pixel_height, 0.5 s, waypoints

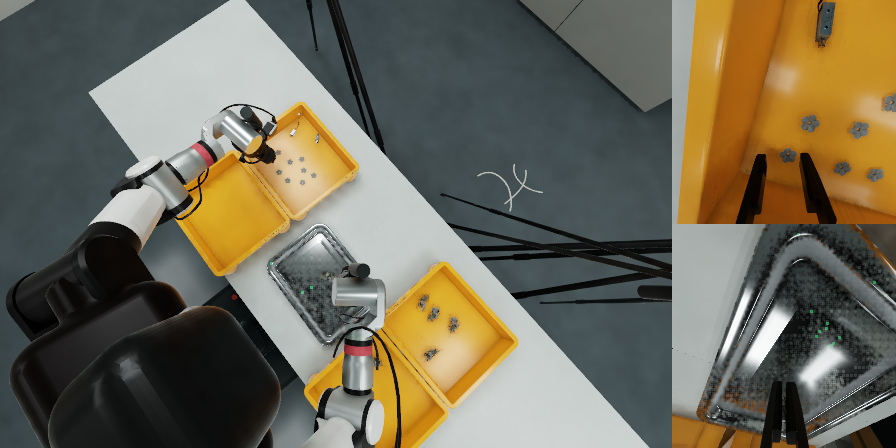R 15 963 -14, 0 100 0, -35 0 -94, 3. L -264 987 445, 18 93 31, 86 0 -50, 31. Camera 1019, 0 98 18, 100 0 0

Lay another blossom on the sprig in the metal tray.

R341282055500500500497 L266156017500501500482
